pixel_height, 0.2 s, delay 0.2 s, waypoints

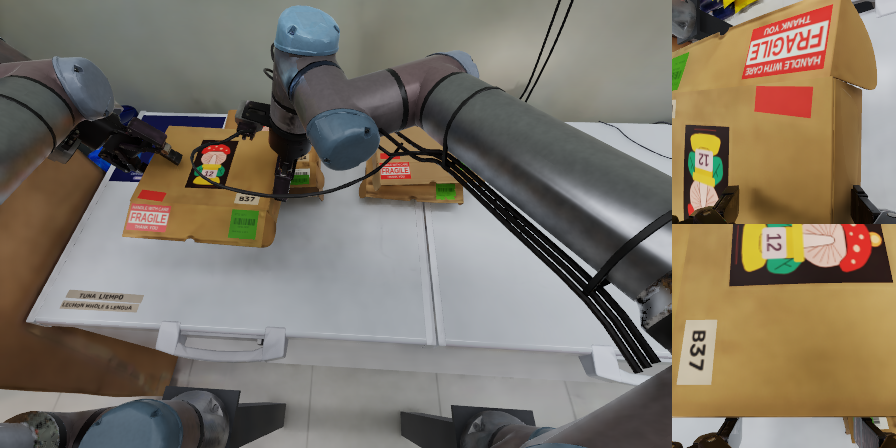R -116 500 391, -25 97 2, 10 0 100, 88. L -354 485 414, 58 81 -5, -81 58 7, 88. Camera 750, -2 87 50, 100 2 0

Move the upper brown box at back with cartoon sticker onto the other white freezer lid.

R219208240500504501500 L101199255500505499500
